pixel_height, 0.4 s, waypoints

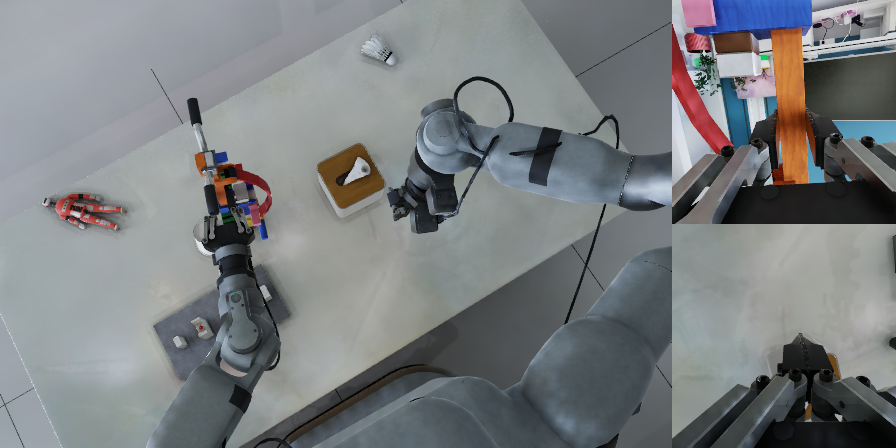R 114 1174 309, -21 97 -11, -95 -23 -19, 0. L -213 1109 347, -23 14 96, -97 -2 -23, 20. Camera 1365, 0 97 24, 100 0 0

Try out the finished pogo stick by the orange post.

R395217191 L210198300516495471480
